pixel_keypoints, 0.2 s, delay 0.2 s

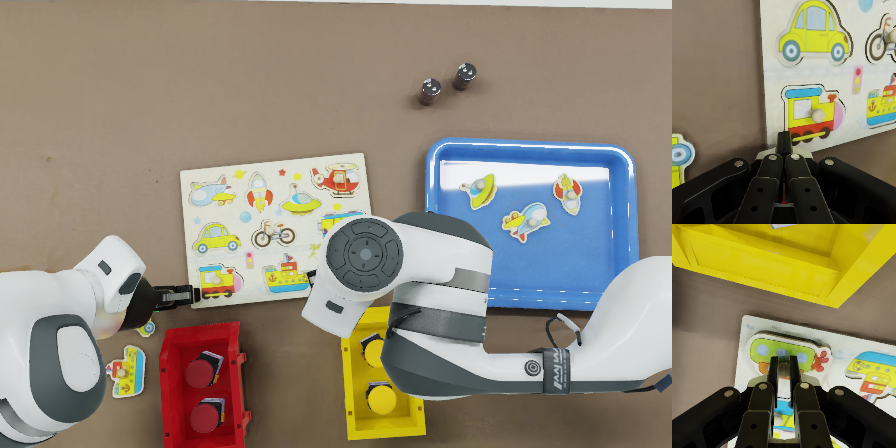R 24 70 834, 0 13 99, -95 31 -4, 12. L -222 111 839, 44 6 89, 89 -15 -43, 1. Camera 867, 1 -14 -99

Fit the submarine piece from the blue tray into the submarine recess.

R517563505520567504508573505 L303615523363609523355611520
